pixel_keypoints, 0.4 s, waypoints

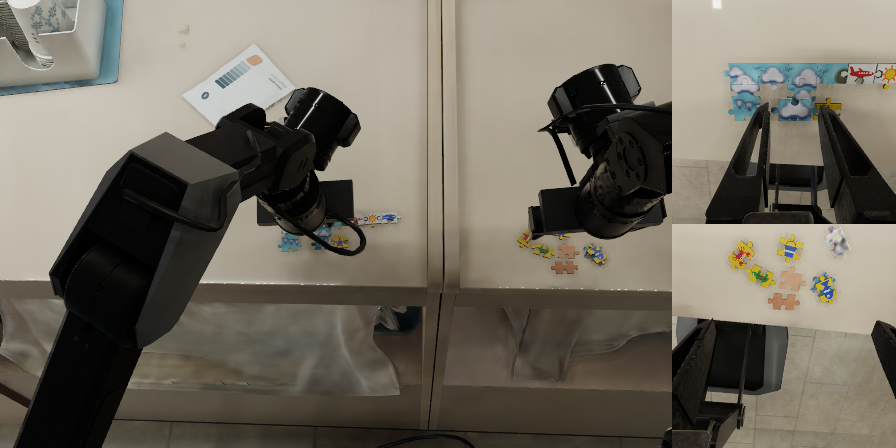R 261 5 840, 7 25 96, 100 -9 -5, 91. L -26 -3 926, 9 24 97, 100 -6 -8, 27. Camera 862, -8 -44 -89

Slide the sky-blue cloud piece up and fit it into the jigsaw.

R775459500693515500798501500 L460460516491503514456505513
